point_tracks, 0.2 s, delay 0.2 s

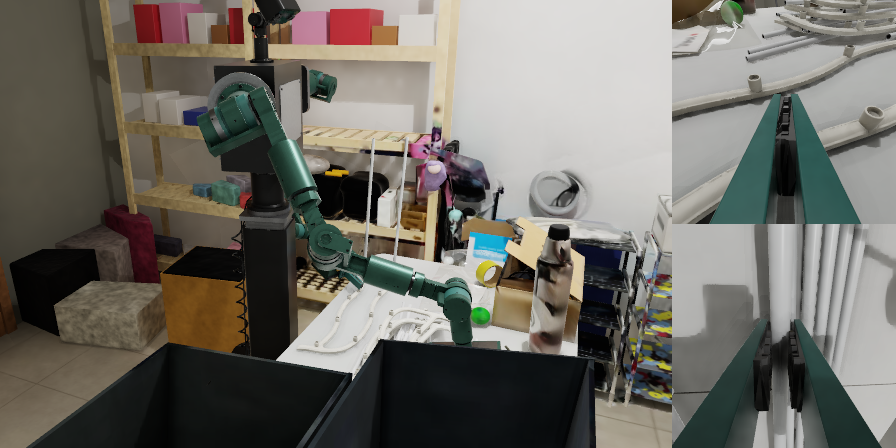R 300 414 1162, 19 94 29, 94 -9 -32, 10. L 76 200 1748, 61 57 -54, -76 23 -61, 0. Base. Head -15 58. Camera 821, 0 -94 -34
0: (465.9, 364.6, 1.128)
1: (465.2, 411.3, 1.167)
2: (479.1, 411.7, 1.157)
10: (336.8, 261.9, 1.813)
11: (356.8, 285.0, 1.742)
12: (361.2, 283.2, 1.754)
base: (0.000, 0.000, 0.000)
head: (-0.261, 1.012)

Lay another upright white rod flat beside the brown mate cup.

0: (466.3, 365.4, 1.131)
1: (462.0, 412.1, 1.172)
2: (482.8, 412.6, 1.158)
10: (336.4, 262.0, 1.814)
11: (355.8, 286.2, 1.745)
12: (360.2, 284.4, 1.758)
head: (-0.259, 1.011)
